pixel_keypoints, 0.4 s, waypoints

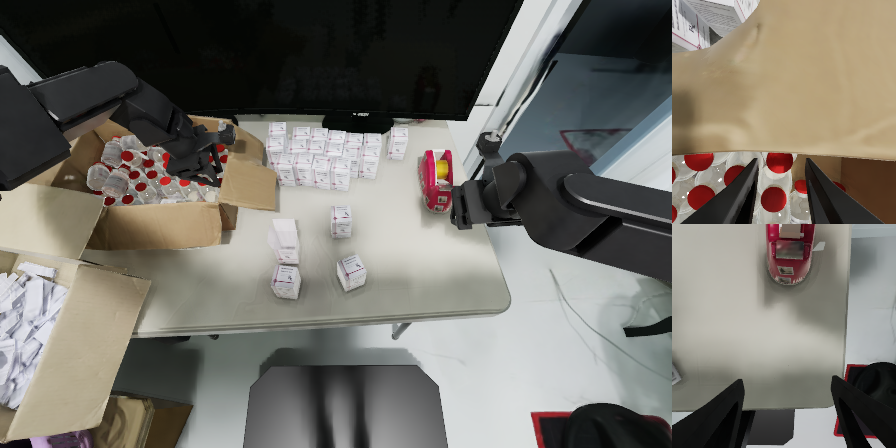R 238 -13 516, -1 26 97, 100 -7 3, 65. L -254 -102 632, 31 46 83, 7 86 -50, 35. Base. Camera 591, 0 -49 -87

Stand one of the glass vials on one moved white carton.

R677452500610492500661487500 L342377523382451517386418521 B500500500
